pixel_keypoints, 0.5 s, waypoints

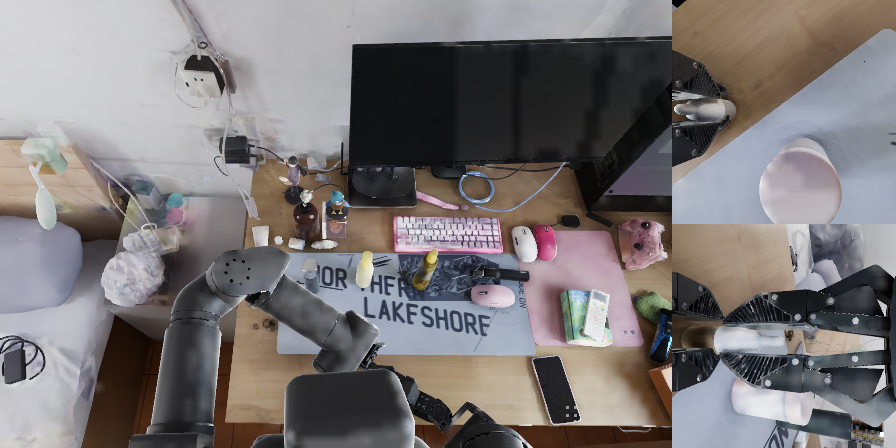R 39 369 1177, -84 -29 46, 49 -78 40, 25. L 38 351 1145, -1 47 88, 60 -70 38, 23. Camera 1233, 0 -46 -89

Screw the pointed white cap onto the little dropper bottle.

R556742499512720501518701498 L516691501525701497504712504
